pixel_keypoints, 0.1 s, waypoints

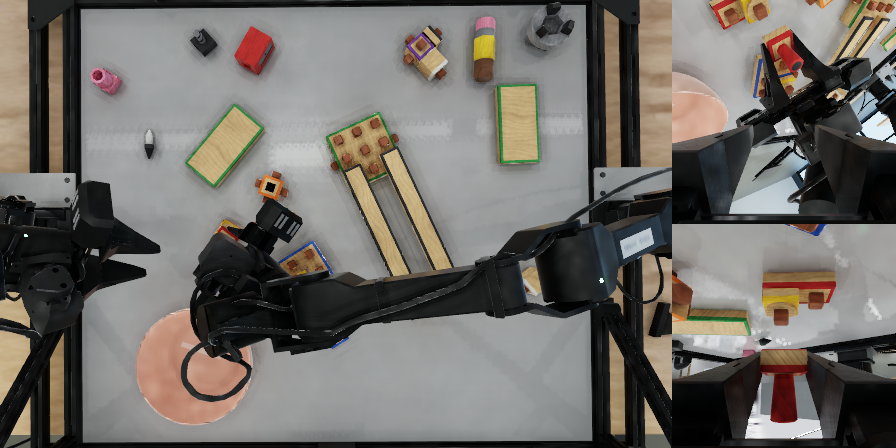R -161 26 635, -60 -42 68, -58 82 0, 31. L -234 43 521, 73 12 67, 58 -64 -51, 45. Camera 716, -1 -1 -100

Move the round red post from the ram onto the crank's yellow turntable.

R431585509395515507387531507 L188542500318528498299578502
